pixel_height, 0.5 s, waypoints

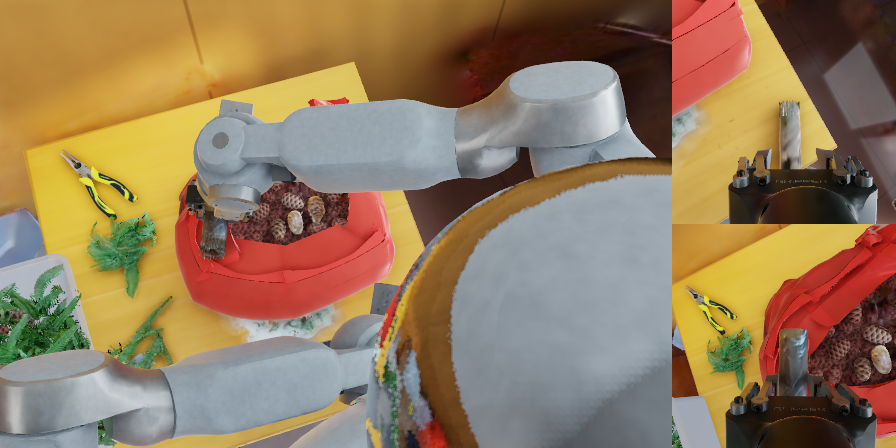R -173 1099 450, -21 97 14, 98 22 -5, 34. L 113 1209 280, 25 94 25, 96 -21 -20, 55. Camera 1289, 0 93 37, 100 0 0

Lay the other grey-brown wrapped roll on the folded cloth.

R219224163501500499514 L412350079500499500499
